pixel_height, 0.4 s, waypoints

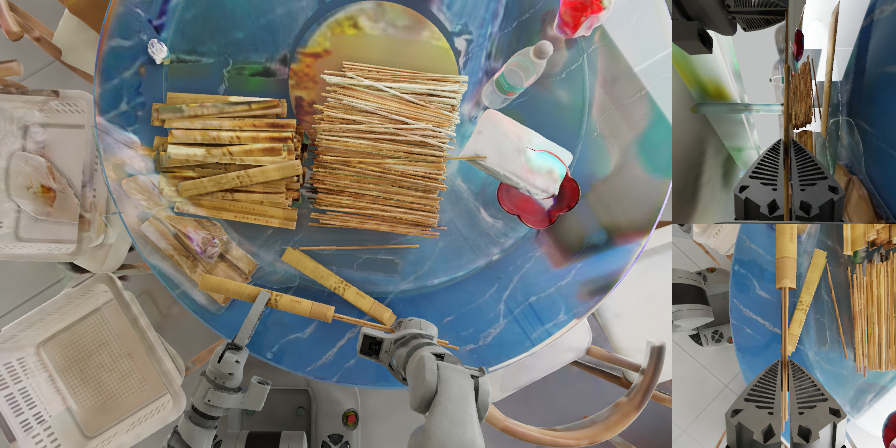R 129 859 -162, -2 100 1, 24 0 97, 9. L -136 869 -94, 44 0 90, 0 100 0, 11. Camera 1007, 1 100 6, 100 -1 0

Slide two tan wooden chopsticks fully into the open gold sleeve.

R370325148500500500497 L264298139500500500496
